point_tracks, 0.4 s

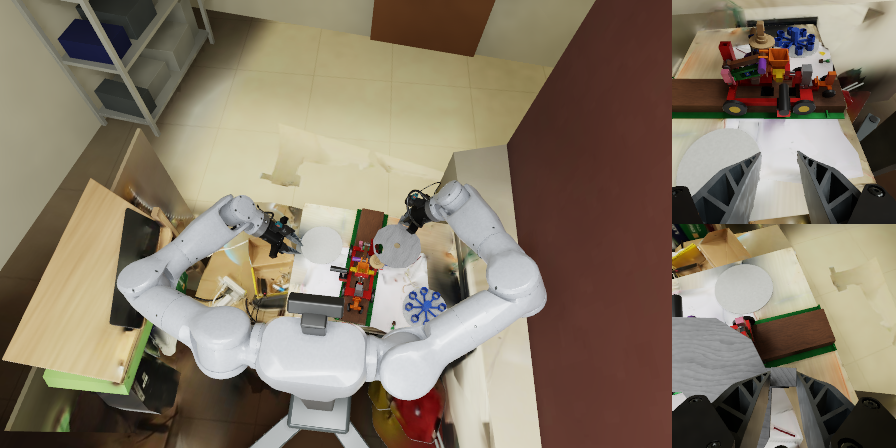R 219 -15 1275, -45 18 88, 48 -78 40, 17. L -123 82 1277, 68 46 57, -19 86 -47, 28. Camera 1355, 2 -48 -88
0: (426.8, 211.9, 1.170)
1: (400.7, 223.9, 1.268)
2: (405.3, 215.2, 1.283)
10: (269.9, 232.8, 1.209)
11: (296.7, 255.8, 1.266)
12: (300.1, 242.7, 1.288)

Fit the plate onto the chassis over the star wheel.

0: (420.0, 211.6, 1.175)
1: (395.1, 223.2, 1.273)
2: (397.1, 218.3, 1.282)
10: (269.9, 232.9, 1.209)
11: (296.7, 255.9, 1.266)
12: (300.1, 242.7, 1.288)
